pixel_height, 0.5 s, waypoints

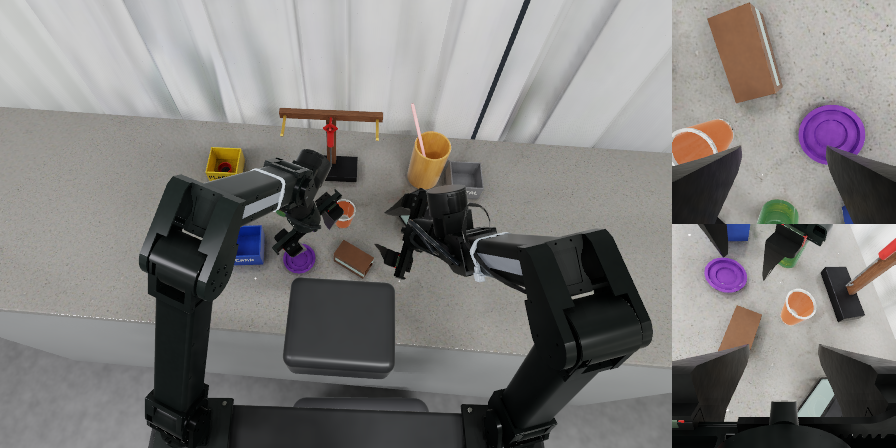R 99 774 378, -56 70 44, 31 -32 90, 65. L -40 825 385, 17 98 5, -74 16 -65, 65. Camera 920, 0 89 45, 100 0 0

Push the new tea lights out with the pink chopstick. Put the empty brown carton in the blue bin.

R396197204534468472501 L339242066469471492501
